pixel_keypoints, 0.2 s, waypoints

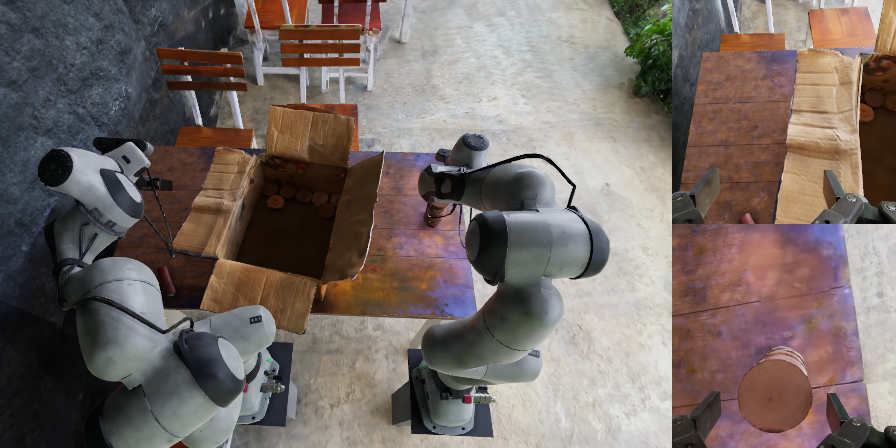R 347 -77 1311, 0 38 93, 98 18 -7, 87. L -481 -100 1030, 3 -1 100, 100 6 -3, 87. Camera 1242, 0 -49 -87

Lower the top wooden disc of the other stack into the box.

R611442505587462506619469505 L293437500340445500298442500
